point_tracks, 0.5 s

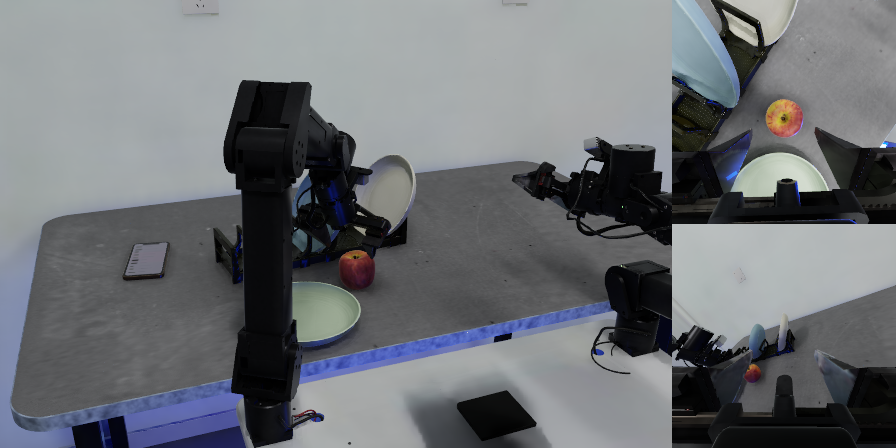R 348 -67 1132, -63 -19 75, 73 20 66, 90. L 24 44 1173, 22 68 70, 86 20 -47, 90. Camera 598, 0 -92 -40
0: (595.9, 197.1, 1.041)
1: (515.6, 178.8, 1.095)
2: (548.3, 193.5, 1.168)
10: (334.9, 201.7, 1.090)
11: (375.8, 254.6, 1.148)
12: (323.9, 241.4, 1.199)

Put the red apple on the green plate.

10: (342.0, 224.4, 1.130)
11: (381.1, 274.5, 1.187)
12: (330.5, 261.0, 1.239)
